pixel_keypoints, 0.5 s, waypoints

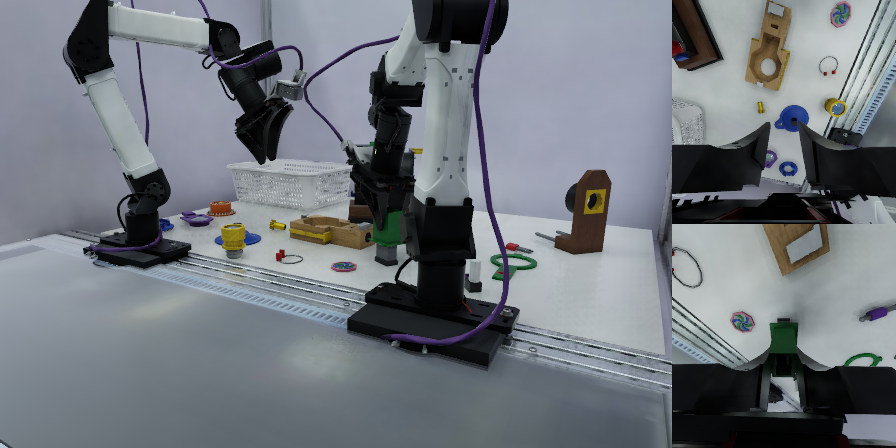R 95 -6 895, -14 89 44, 87 -10 48, 32. L -144 -147 1019, 53 85 7, -32 27 -91, 45. Camera 284, 0 -97 -23

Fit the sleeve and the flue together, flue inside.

R563426501546516511554513494 L403324499426400499439394499
